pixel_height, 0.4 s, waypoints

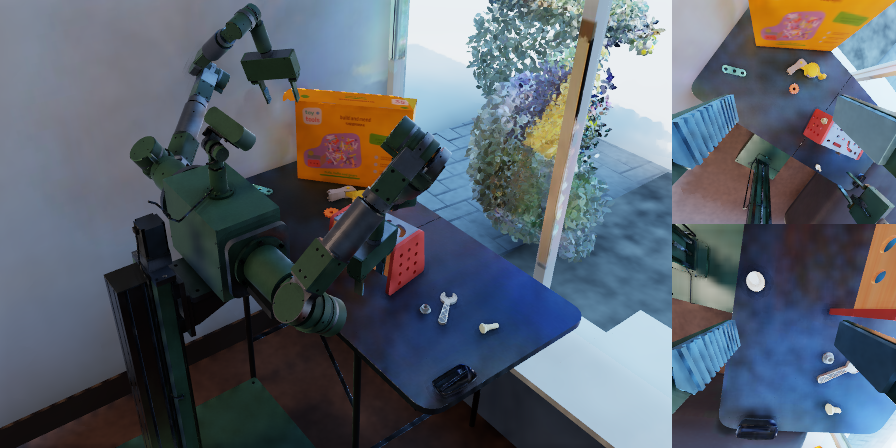R 87 1146 1419, -4 98 19, 62 -12 78, 86. L -160 862 1930, 24 95 19, 94 -18 -27, 86. Camera 1287, 0 56 83, 100 0 0

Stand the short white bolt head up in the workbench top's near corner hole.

R339299067495478519500 L282097425500500500500
